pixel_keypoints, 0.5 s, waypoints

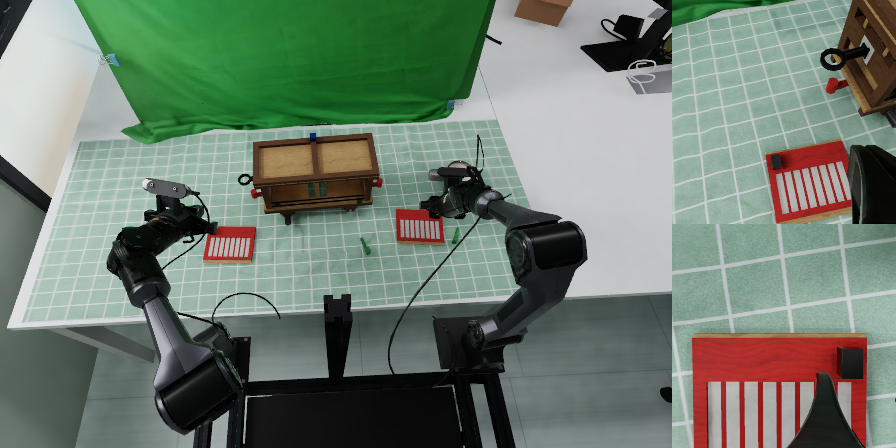R 284 -35 1038, 1 15 99, 100 3 -1, 39. L -296 -29 826, 15 -32 94, 98 18 -10, 0. Camera 951, 1 -48 -88

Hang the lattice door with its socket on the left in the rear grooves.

R614471535590484532613485531 L332508500
